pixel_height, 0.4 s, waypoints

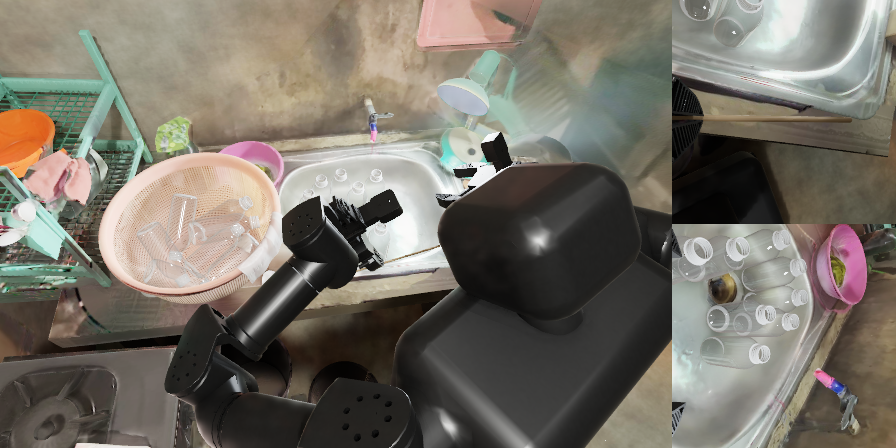R 270 807 699, -67 57 47, 58 1 81, 94. L 102 828 492, 48 87 14, 29 -1 -96, 2. Camera 972, 1 81 58, 100 -2 0

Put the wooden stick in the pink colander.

L372259156502497500498
